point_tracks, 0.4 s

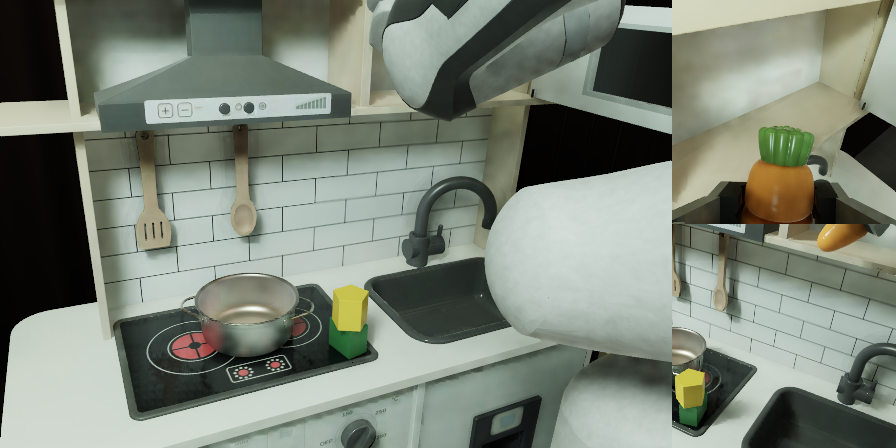R 141 -183 662, 8 29 95, 98 16 -13, 37. Camera 397, 4 -92 -39
0: (472.5, -2.9, 0.547)
1: (433.0, 63.3, 0.665)
2: (482.0, 69.2, 0.658)

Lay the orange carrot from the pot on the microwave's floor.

0: (475.0, 26.0, 0.600)
1: (457.7, 69.5, 0.722)
2: (501.4, 73.0, 0.706)
